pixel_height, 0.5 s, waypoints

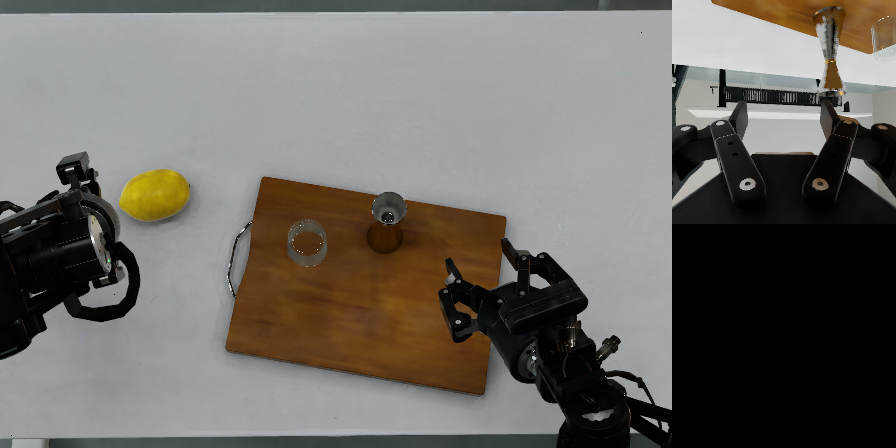R 161 1035 303, -29 53 80, -94 -1 -34, 65. L -279 1070 370, -9 88 46, -25 -47 85, 87. Camera 1209, 0 95 31, 100 0 0

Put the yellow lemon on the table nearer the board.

done
